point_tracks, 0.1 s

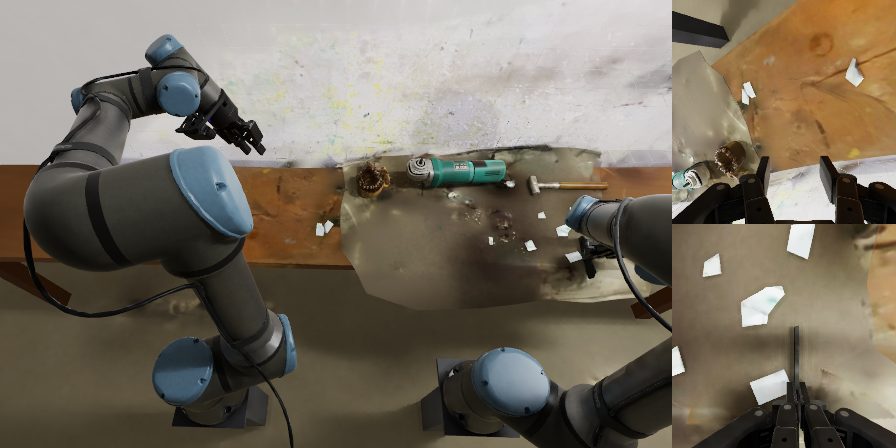R 678 86 1032, -8 36 93, 99 15 3, 5. L -214 -193 1003, 43 53 73, -81 -12 57, 51. Camera 953, -1 -53 -85
0: (622.7, 242.2, 0.921)
1: (583.5, 255.4, 1.032)
2: (592.5, 256.8, 1.033)
10: (224.5, 116.4, 0.916)
11: (245.0, 149.9, 1.023)
12: (263.7, 150.2, 0.983)

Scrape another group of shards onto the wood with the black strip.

0: (615.6, 241.2, 0.921)
1: (574.8, 253.9, 1.033)
2: (588.5, 256.1, 1.034)
10: (224.6, 116.3, 0.915)
11: (245.1, 149.9, 1.023)
12: (263.7, 150.2, 0.983)
